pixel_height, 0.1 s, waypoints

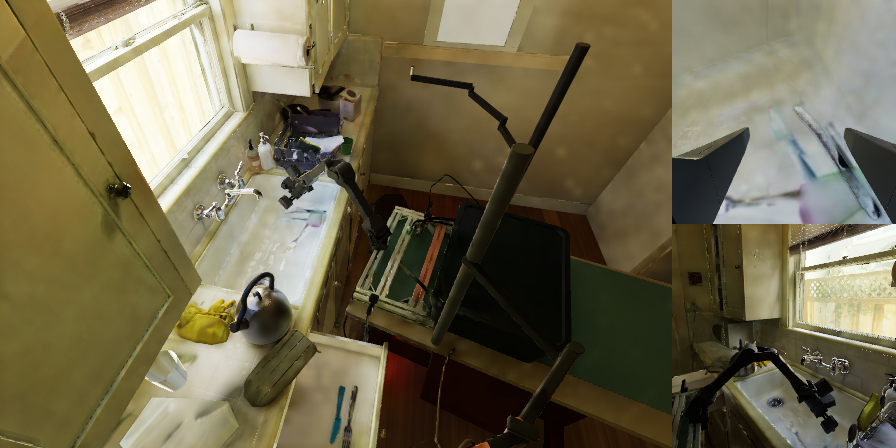R -231 1112 1195, -47 83 31, 57 1 82, 86. Camera 1250, 0 73 68, 100 0 0

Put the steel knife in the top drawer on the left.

R296204087500508499500
